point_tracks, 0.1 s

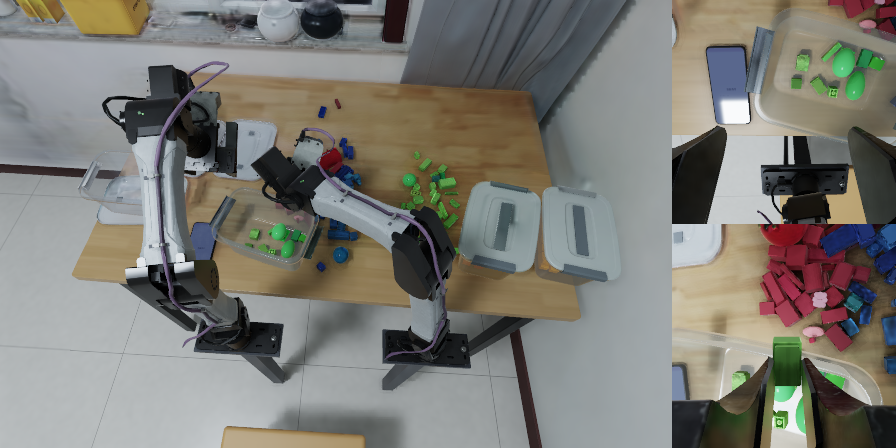R -105 -86 915, -5 -33 94, 95 27 14, 18. L -263 -117 784, 4 0 100, 100 6 -4, 86. Camera 930, 0 -50 -87
0: (290.9, 203.0, 0.802)
1: (286.7, 187.5, 0.913)
2: (301.5, 191.9, 0.918)
10: (188.1, 159.4, 0.664)
11: (237.6, 170.8, 0.782)
12: (188.9, 168.3, 0.787)

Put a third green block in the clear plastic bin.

0: (266.9, 222.2, 0.803)
1: (265.7, 204.1, 0.911)
2: (273.6, 205.7, 0.915)
10: (188.1, 159.4, 0.664)
11: (237.8, 170.9, 0.782)
12: (188.8, 168.4, 0.787)
